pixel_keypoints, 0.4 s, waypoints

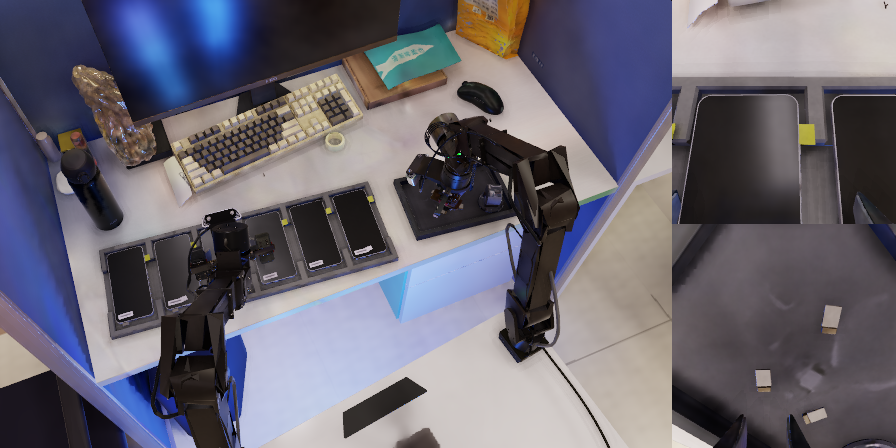R 245 -43 1386, 1 50 87, 51 -75 43, 21. L -218 49 1319, -22 -26 94, 96 -25 15, 86. Camera 1209, -1 -52 -86

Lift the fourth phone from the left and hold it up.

R621425502607484501616460503 L422555503442519504390540503
